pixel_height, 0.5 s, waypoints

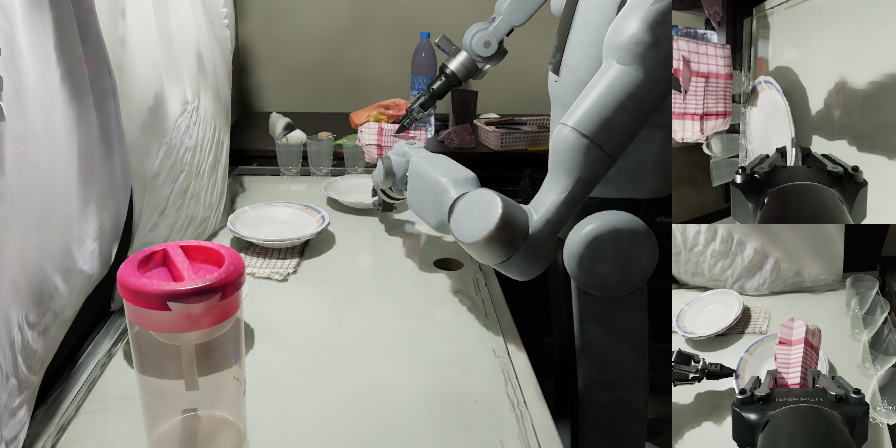R 145 388 1544, -70 70 -14, -7 13 99, 36. L 87 510 1394, -16 51 85, 9 86 -50, 15. Camera 553, 0 38 93, 100 0 0

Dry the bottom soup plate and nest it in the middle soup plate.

R378146140499499500495 L373200038500500500501
